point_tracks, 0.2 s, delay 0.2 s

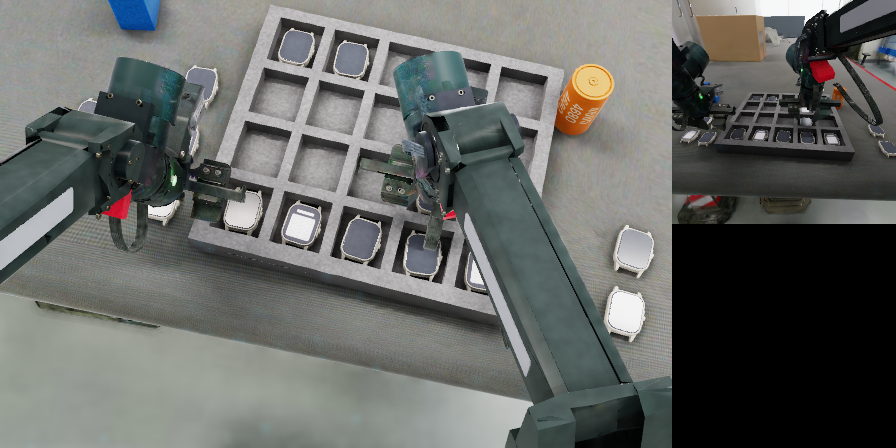R 112 -32 826, 7 11 99, -97 -23 10, 41. L -167 -38 819, 9 6 99, -97 -22 10, 50. Camera 803, 0 -35 -94
0: (445.5, 176.4, 0.707)
1: (465.1, 201.1, 0.823)
2: (410.4, 188.6, 0.829)
10: (146.3, 175.6, 0.700)
11: (152.8, 182.2, 0.822)
12: (214.2, 196.2, 0.816)

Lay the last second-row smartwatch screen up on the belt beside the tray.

0: (445.1, 177.1, 0.710)
1: (463.6, 199.8, 0.827)
2: (410.2, 187.4, 0.832)
10: (149.1, 177.0, 0.702)
11: (155.6, 183.7, 0.825)
12: (217.2, 197.6, 0.818)
